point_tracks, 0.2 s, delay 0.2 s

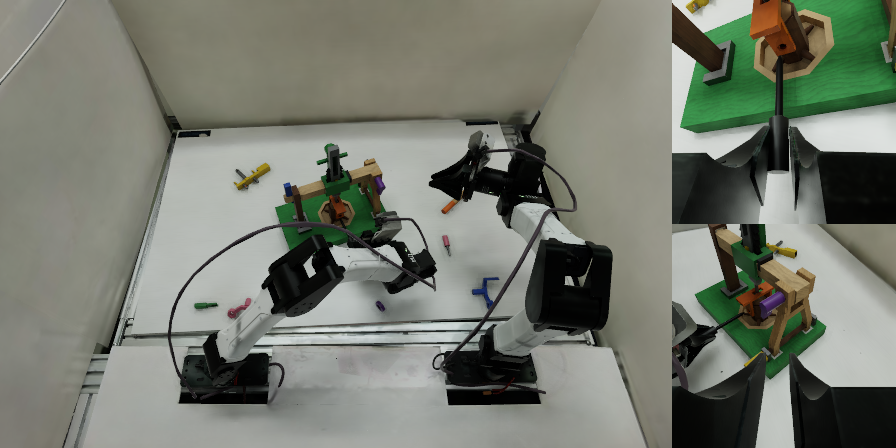R 233 -105 914, -92 -27 29, 38 -79 48, 18. L 49 48 1021, -43 -60 67, 88 -9 47, 16. Camera 964, -3 -53 -85
0: (488.2, 192.1, 0.879)
1: (433.3, 185.5, 0.905)
2: (437.5, 173.5, 0.923)
10: (377.4, 273.9, 0.940)
11: (360.4, 241.5, 1.029)
12: (348.8, 243.0, 1.012)

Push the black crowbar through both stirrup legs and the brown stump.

0: (488.2, 192.0, 0.879)
1: (433.3, 185.4, 0.905)
2: (437.5, 173.5, 0.923)
10: (376.7, 274.2, 0.948)
11: (358.1, 240.9, 1.030)
12: (351.6, 241.7, 1.021)
